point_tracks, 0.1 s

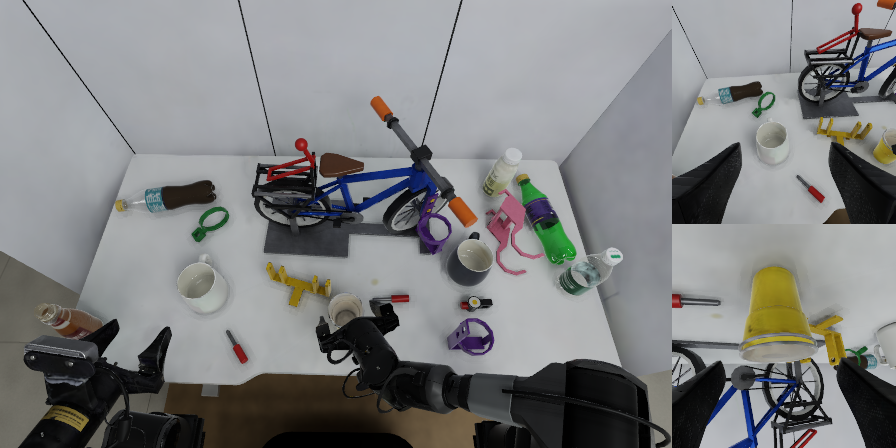R 25 178 748, -26 -21 94, -94 26 -20, 96. L -287 159 555, 14 -52 84, 99 12 -9, 74. Camera 850, -1 -49 -87
0: (369.5, 346.9, 0.635)
1: (376.1, 306.3, 0.759)
2: (320.4, 324.8, 0.736)
10: (79.7, 410.5, 0.454)
11: (168.6, 338.0, 0.551)
12: (107.1, 328.9, 0.559)

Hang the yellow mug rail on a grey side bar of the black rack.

0: (376.0, 355.3, 0.608)
1: (382.0, 310.7, 0.732)
2: (324.0, 330.8, 0.709)
10: (79.7, 410.5, 0.454)
11: (168.7, 338.1, 0.551)
12: (107.1, 328.9, 0.559)
